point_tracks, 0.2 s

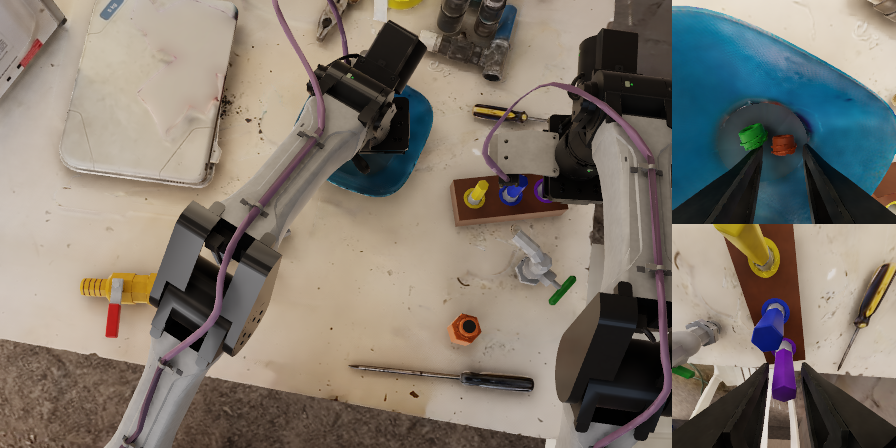R 279 -56 954, 1 24 97, 6 -97 24, 33. L 50 -120 1017, 13 3 99, 99 1 -13, 40. Camera 990, 0 -24 -97
0: (587.3, 148.0, 0.837)
1: (557.7, 200.2, 0.948)
2: (557.4, 159.8, 0.960)
10: (364.3, 119.7, 0.899)
11: (395.1, 134.2, 1.013)
12: (350.9, 134.6, 1.021)

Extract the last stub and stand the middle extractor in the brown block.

0: (591.3, 141.3, 0.817)
1: (560.6, 196.0, 0.927)
2: (559.8, 154.8, 0.940)
10: (363.4, 110.6, 0.871)
11: (395.2, 127.7, 0.986)
12: (349.6, 127.8, 0.993)
